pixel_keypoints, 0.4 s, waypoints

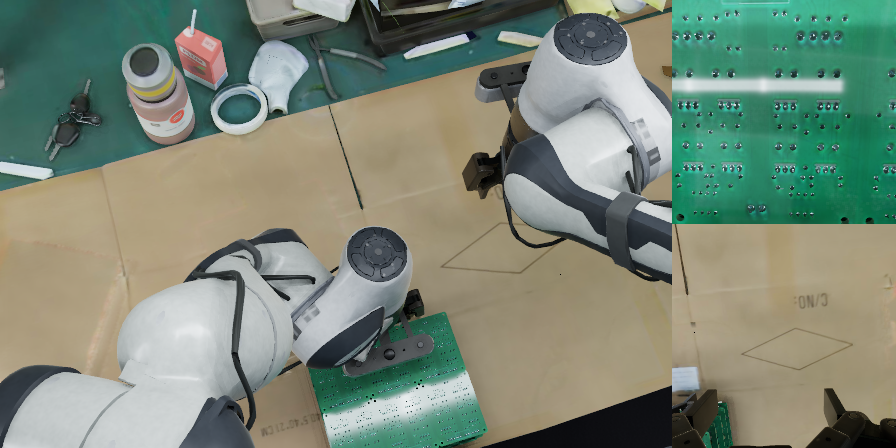R 240 -51 1130, 0 36 93, 98 -20 7, 88. L 52 159 1261, 0 36 93, -96 28 -10, 88. Camera 1266, 0 -36 -93

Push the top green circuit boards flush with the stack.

R696385500 L527528428490596431562566431
